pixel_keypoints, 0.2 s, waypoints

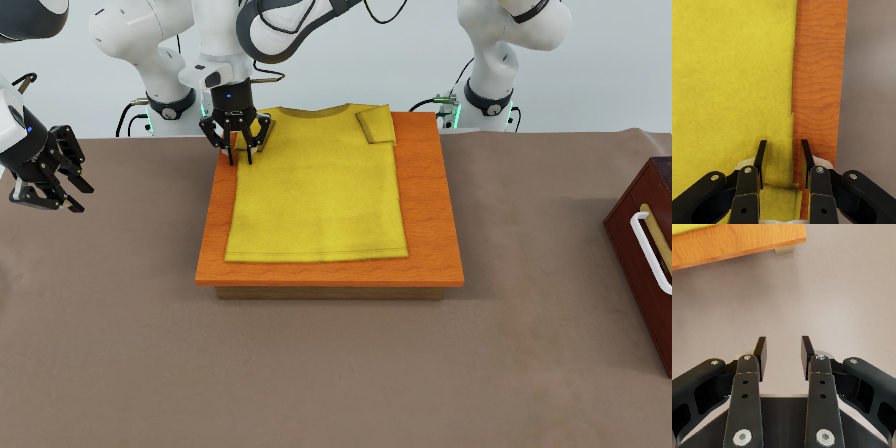R -392 -41 772, 24 55 80, -17 83 -52, 34. L -191 -133 1020, 2 82 58, -100 6 -4, 34. Camera 870, 1 -59 -80

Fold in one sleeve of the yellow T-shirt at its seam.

R188380500254437502237483499 L397320498389407495419405496
